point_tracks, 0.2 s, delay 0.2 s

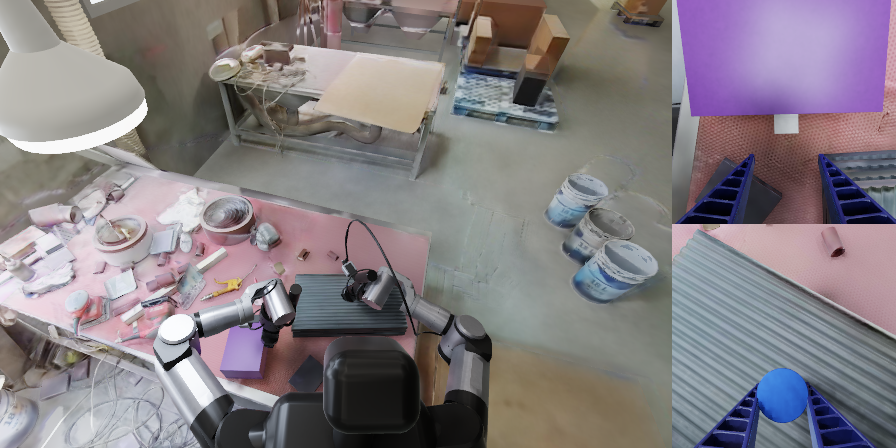R 52 258 1201, -34 18 92, 83 -41 39, 36. L -232 397 1089, -28 63 72, 4 -75 66, 54. Camera 1234, 2 -66 -75
0: (362.5, 291.0, 1.091)
1: (343.6, 294.1, 1.190)
2: (355.3, 287.0, 1.212)
10: (274.7, 323.1, 1.002)
11: (272.0, 326.5, 1.114)
12: (268.3, 347.4, 1.064)

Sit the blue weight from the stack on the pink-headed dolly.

0: (362.4, 292.5, 1.098)
1: (344.3, 295.0, 1.199)
2: (354.5, 288.8, 1.219)
10: (274.7, 323.1, 1.002)
11: (272.0, 326.4, 1.114)
12: (268.2, 347.5, 1.064)
